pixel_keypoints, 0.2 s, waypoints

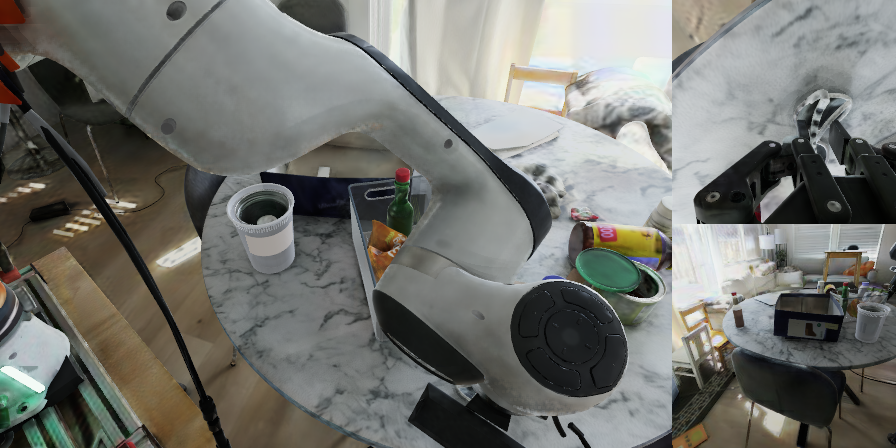R 205 215 547, 18 43 88, -80 -46 39, 25. Camera 569, -6 -73 -68

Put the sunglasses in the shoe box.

R654718477655750481621717483
